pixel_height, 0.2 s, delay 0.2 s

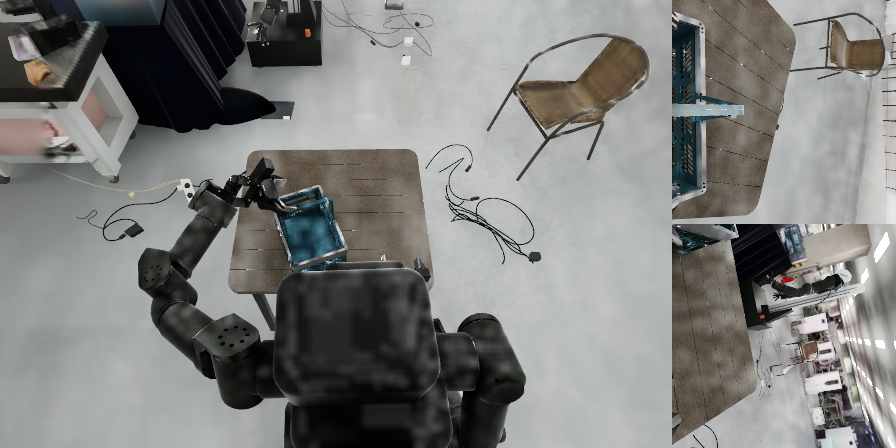R 179 1154 605, -7 9 99, 97 22 5, 107. L -155 1031 750, 79 55 28, 34 -1 -94, 107. Camera 1356, -2 85 53, 100 2 0

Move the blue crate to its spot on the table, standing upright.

done
